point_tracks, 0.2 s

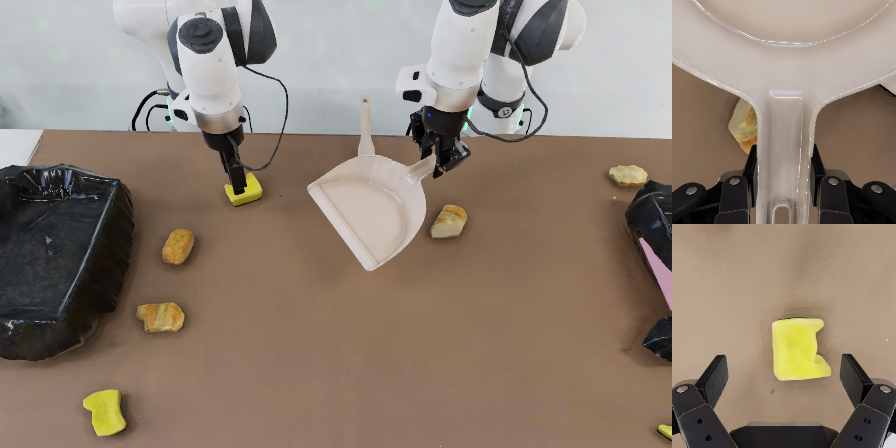R -214 -95 1057, -2 59 81, -39 -75 54, 88. L 184 -111 974, -1 60 80, -55 -68 49, 36. Camera 880, 2 -60 -80
0: (224.1, 136.2, 0.960)
1: (240.9, 196.7, 1.028)
2: (226.2, 160.6, 1.086)
10: (443.5, 118.2, 0.877)
11: (422.8, 157.1, 0.988)
12: (441.4, 175.0, 0.960)

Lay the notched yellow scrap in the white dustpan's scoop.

0: (230.3, 137.9, 0.983)
1: (246.4, 197.0, 1.051)
2: (231.7, 161.6, 1.109)
10: (443.5, 118.2, 0.877)
11: (428.6, 162.7, 0.979)
12: (435.4, 169.2, 0.969)
